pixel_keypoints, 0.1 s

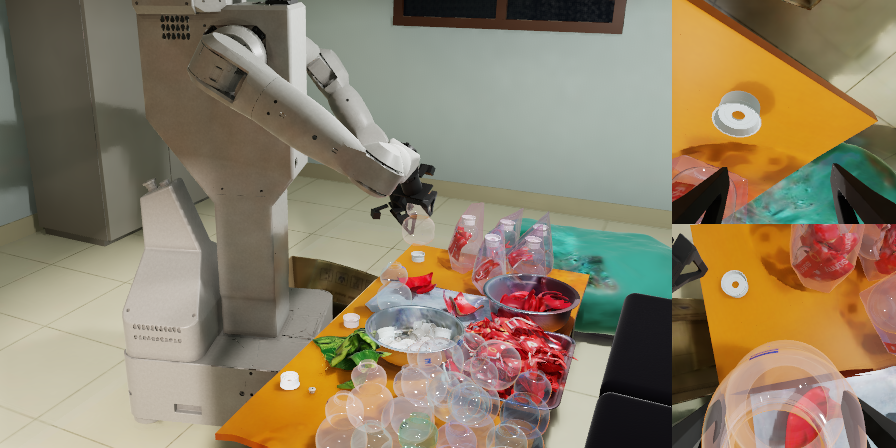R 250 -41 2146, 30 68 67, 79 21 -57, 72. L 241 13 2394, 30 87 38, -16 -35 92, 63. Base. Camera 935, 0 -94 -34

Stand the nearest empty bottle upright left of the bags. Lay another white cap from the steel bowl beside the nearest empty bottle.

R575435507572473506595481509 L561450506566490508573505505 B500500501
